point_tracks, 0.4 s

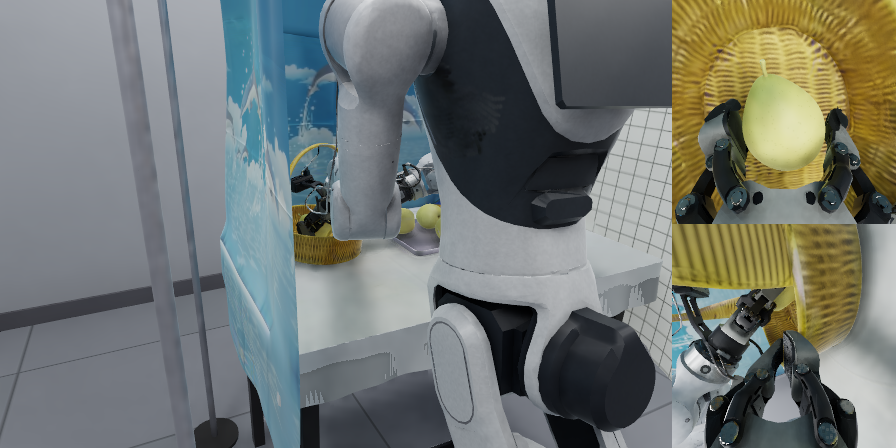R 62 -25 1241, -88 46 -6, 40 82 42, 0. L -55 16 1253, -37 58 72, 68 -36 64, 82. Camera 507, 0 -94 -35
0: (398.5, 194.1, 1.249)
1: (357.8, 211.6, 1.237)
2: (360.6, 217.8, 1.245)
10: (332.1, 202.6, 1.166)
11: (328.8, 223.1, 1.286)
12: (301.8, 236.9, 1.220)

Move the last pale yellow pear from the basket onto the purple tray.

0: (398.8, 194.8, 1.248)
1: (358.1, 212.4, 1.237)
2: (360.9, 218.6, 1.245)
10: (336.7, 204.1, 1.128)
11: (328.8, 225.2, 1.239)
12: (308.4, 229.1, 1.207)
